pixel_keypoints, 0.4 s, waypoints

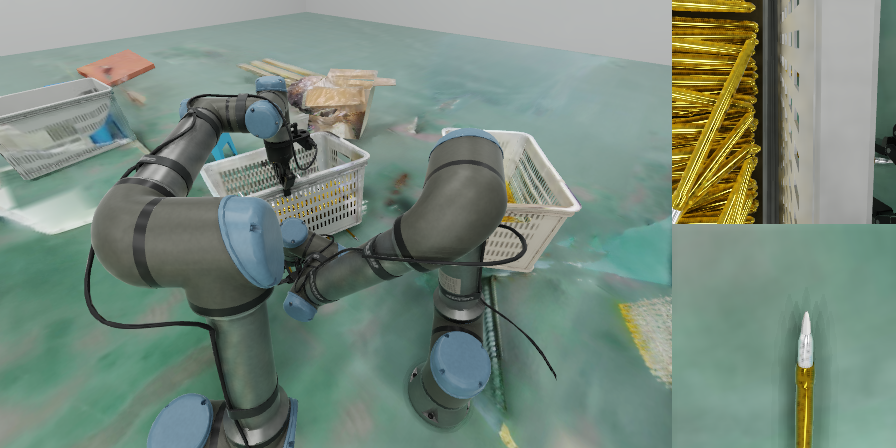R -153 148 991, -15 44 89, -91 28 -29, 58. L -155 -102 902, 4 78 63, 50 53 -69, 10. Camera 840, 0 -73 -68

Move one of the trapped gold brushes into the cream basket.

R456543502467556503443568499 L445400498452454504450449496
